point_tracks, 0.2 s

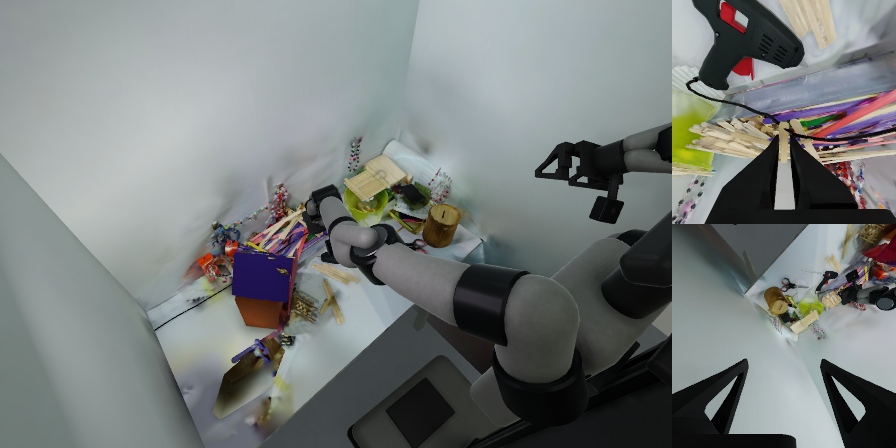R 444 -95 741, -35 16 92, -93 -14 -33, 89. L -53 4 1102, -19 26 95, -91 31 -27, 13. Camera 955, 1 -62 -78
0: (621.2, 157.2, 0.630)
1: (577.0, 181.7, 0.759)
2: (537.0, 171.5, 0.723)
10: (324.7, 213.8, 0.989)
11: (313.1, 227.1, 1.098)
12: (323.4, 223.6, 1.107)

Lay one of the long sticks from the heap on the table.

10: (325.0, 214.1, 0.989)
11: (314.8, 226.6, 1.100)
12: (322.4, 224.0, 1.106)
